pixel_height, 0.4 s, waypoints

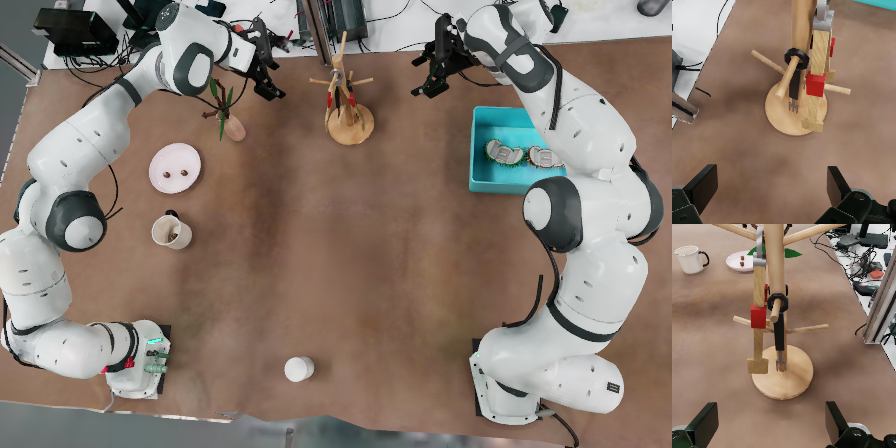R 70 1002 690, -77 64 5, 6 0 100, 88. L -289 970 694, 46 88 11, 22 1 -98, 89. Camera 1247, -13 95 28, 99 14 0

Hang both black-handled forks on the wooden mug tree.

R414079245501500500499 L279085280498500499500
